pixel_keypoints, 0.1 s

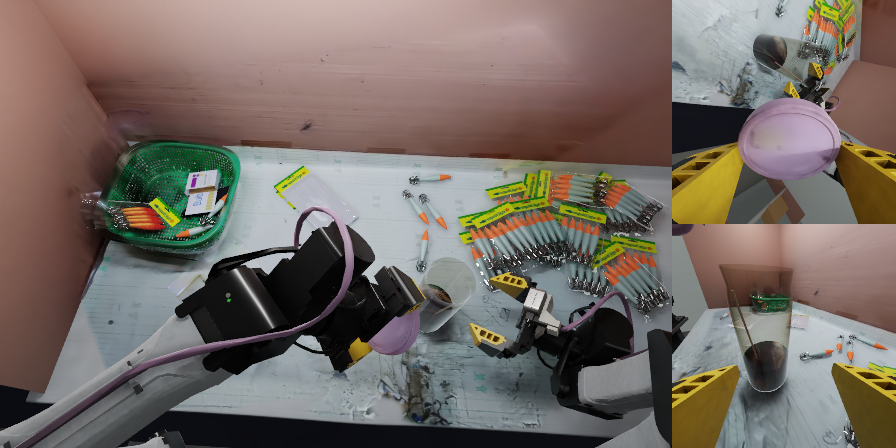R 276 149 724, -85 -42 31, 52 -77 37, 94. L 70 134 528, 69 28 67, 62 -70 -34, 87. Camera 804, 0 -50 -86

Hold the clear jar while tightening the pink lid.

R713676514636670508657589519 L493650499565642541516698506
